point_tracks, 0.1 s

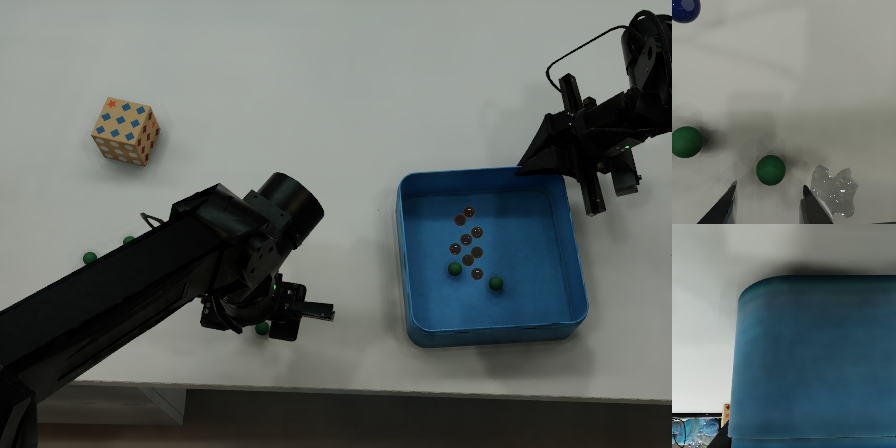R 217 -64 916, -64 35 68, 5 91 -41, 3. L -84 109 870, 2 41 91, 98 16 -9, 31. Camera 872, -2 -40 -91
0: (616.2, 123.1, 0.835)
1: (522.8, 159.7, 0.921)
2: (525.8, 177.0, 0.912)
10: (246.5, 286.3, 0.761)
11: (282.5, 327.7, 0.868)
12: (236.7, 319.7, 0.873)

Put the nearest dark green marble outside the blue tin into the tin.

0: (616.2, 123.0, 0.835)
1: (522.9, 160.5, 0.921)
2: (525.6, 175.9, 0.912)
10: (248.4, 288.6, 0.772)
11: (283.5, 329.6, 0.879)
12: (237.7, 321.6, 0.883)
